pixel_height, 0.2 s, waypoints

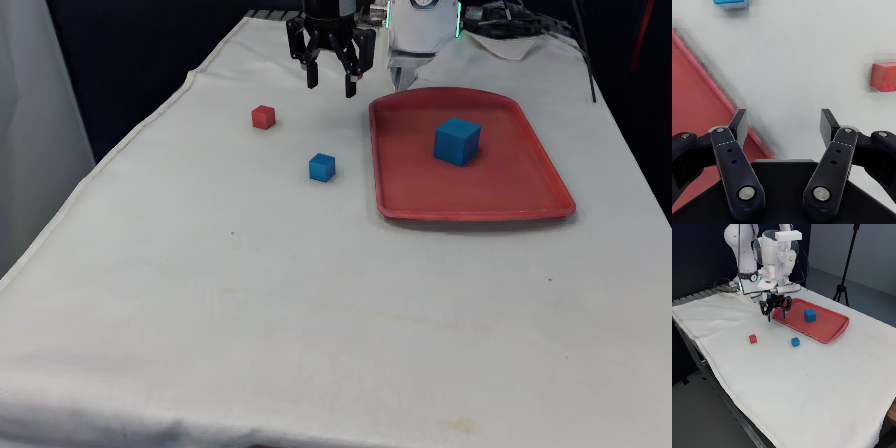R -15 361 832, 0 100 0, -85 0 53, 67. Camera 447, -1 60 80, 100 2 0

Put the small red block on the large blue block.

R312086085500497500499
